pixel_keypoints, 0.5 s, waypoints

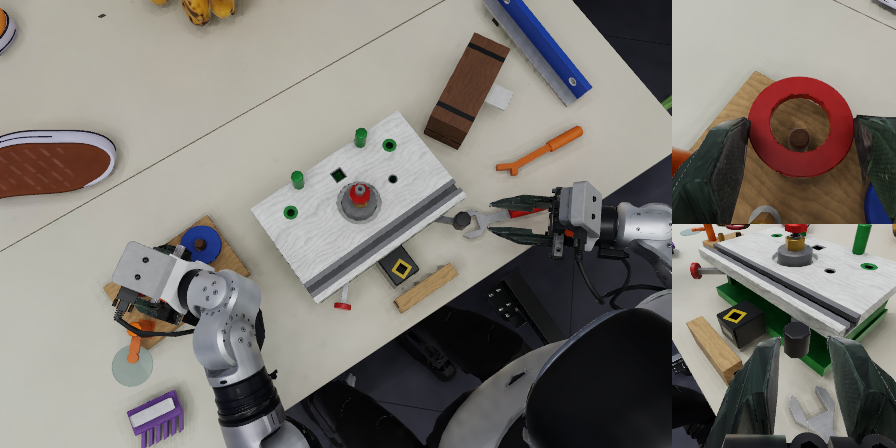R 203 -8 697, -96 -9 28, 16 -96 25, 27. L -247 67 721, -76 -10 64, 34 -91 25, 55. Camera 771, 1 -25 -97

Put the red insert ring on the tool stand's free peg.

R764503500659519500662461501 L369607516319562506309599521
